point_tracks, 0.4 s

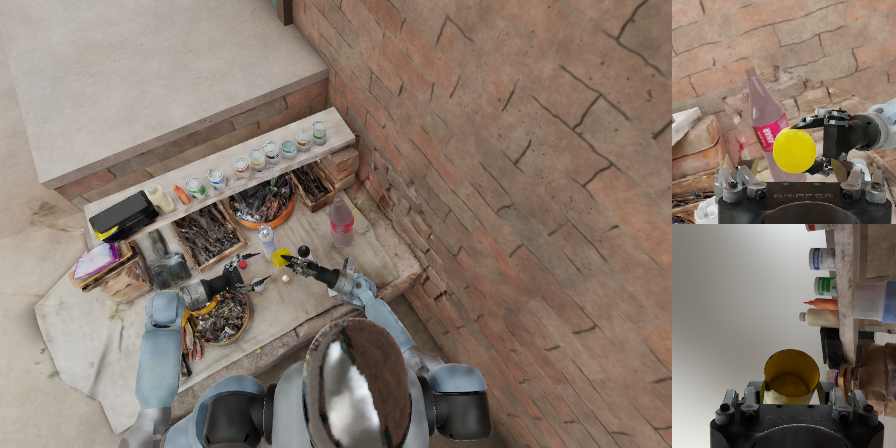R -173 110 1145, -89 -38 -24, -36 29 89, 53. L -223 127 1117, 82 -34 45, 44 89 -12, 76. Camera 1350, 1 -44 -90
0: (315.9, 271.8, 1.173)
1: (284.4, 256.1, 1.112)
2: (279.3, 260.8, 1.177)
10: (227.0, 281.0, 1.062)
11: (270.6, 279.1, 1.111)
12: (257.7, 251.0, 1.122)

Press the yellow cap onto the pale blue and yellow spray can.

0: (315.7, 271.2, 1.172)
1: (282.8, 256.8, 1.129)
2: (280.4, 258.9, 1.158)
10: (230.2, 279.7, 1.064)
11: (273.3, 277.6, 1.115)
12: (260.4, 249.8, 1.126)
